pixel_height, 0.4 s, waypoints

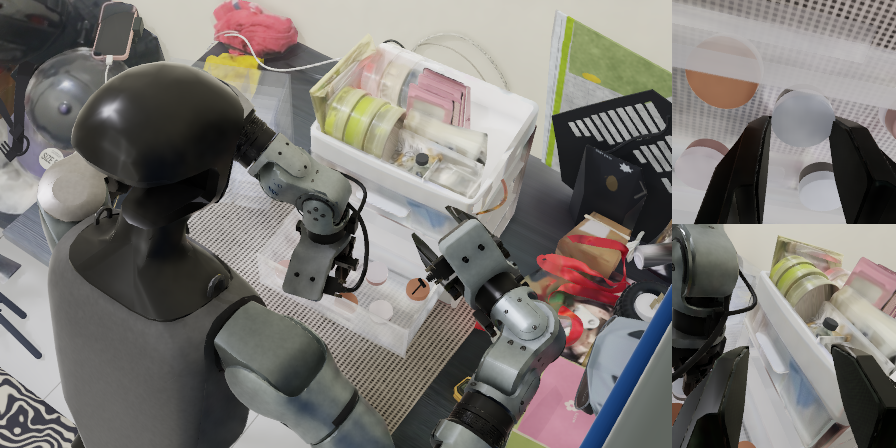R 113 815 604, -51 11 85, 79 -33 51, 43. L -11 1001 660, 0 100 -1, -93 1 36, 29. Camera 1093, 0 80 60, 100 0 0

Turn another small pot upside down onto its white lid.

R437227278500500500501 L323236177477497467489
